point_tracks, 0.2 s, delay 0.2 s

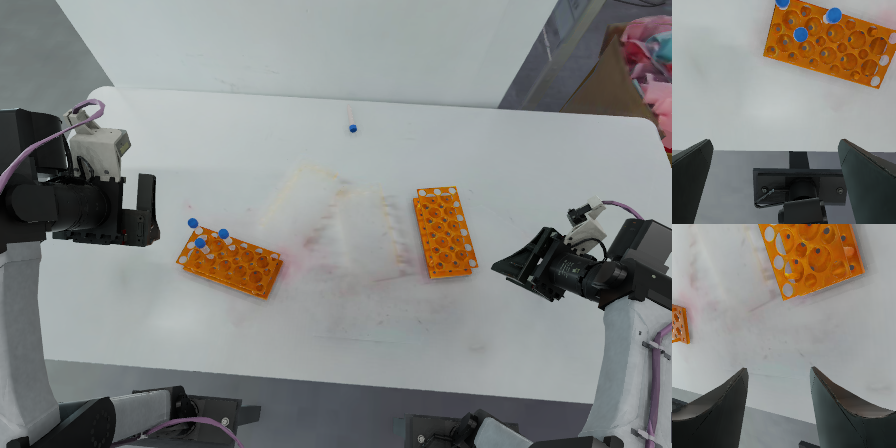R 314 84 682, -37 -22 90, 78 46 43, 44. L -329 7 585, 1 -6 100, 100 9 0, 87. Camera 854, 1 -44 -90
0: (568.0, 295.6, 0.573)
1: (496.7, 262.6, 0.668)
2: (517.2, 277.0, 0.696)
10: (72.1, 235.3, 0.465)
11: (160.7, 231.7, 0.584)
12: (93.1, 225.8, 0.585)

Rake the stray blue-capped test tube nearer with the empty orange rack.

0: (550.4, 306.8, 0.629)
1: (487.1, 262.8, 0.696)
2: (493.5, 279.0, 0.738)
